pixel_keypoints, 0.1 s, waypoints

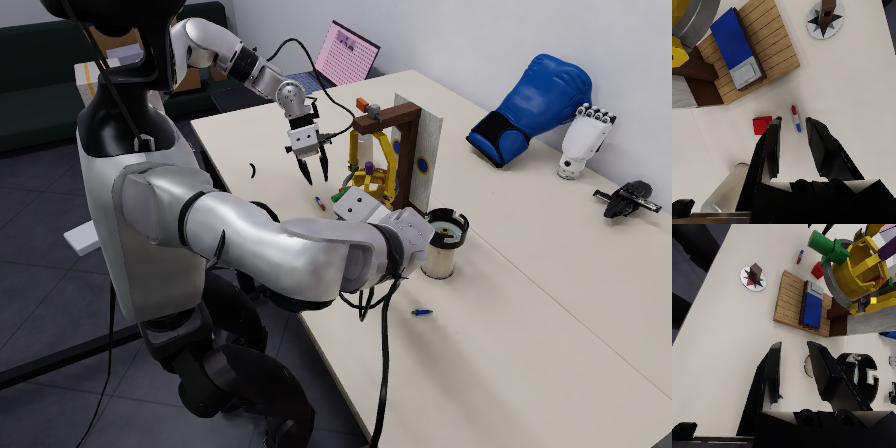R 65 31 688, -14 10 98, 66 -73 17, 29. L -38 -96 887, 26 90 35, -96 27 4, 27. Camera 585, -1 -76 -65

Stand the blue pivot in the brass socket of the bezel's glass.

R571519504542569491557528504 L469349537469436532492427547
